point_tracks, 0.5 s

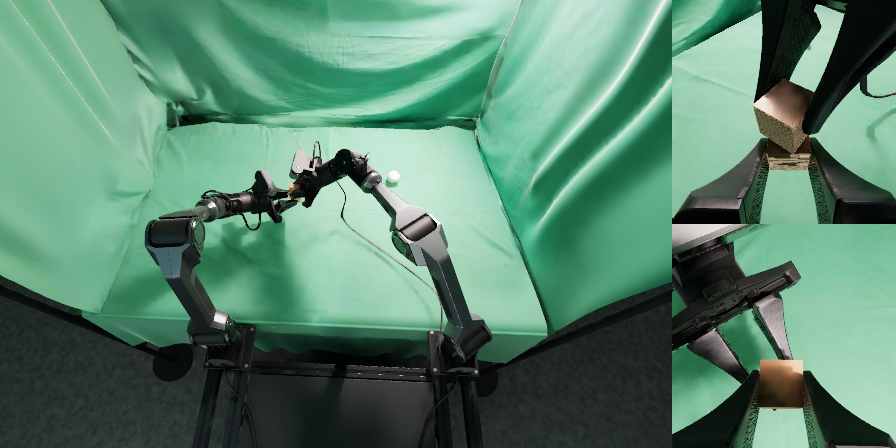R -116 -101 1051, -69 26 68, 15 -86 48, 29. L -136 -76 1080, 81 -17 57, 46 77 -43, 29. Camera 989, -2 -49 -87
0: (323.6, 174.9, 0.970)
1: (294.5, 196.4, 1.039)
2: (297.9, 182.6, 1.063)
10: (252.9, 203.8, 1.012)
11: (294.0, 204.5, 1.069)
12: (287.3, 192.4, 1.090)

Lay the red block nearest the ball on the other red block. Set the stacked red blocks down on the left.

0: (323.4, 176.0, 0.974)
1: (295.2, 192.7, 1.051)
2: (296.6, 187.1, 1.060)
10: (252.7, 203.9, 1.012)
11: (291.7, 201.0, 1.076)
12: (289.0, 196.0, 1.084)
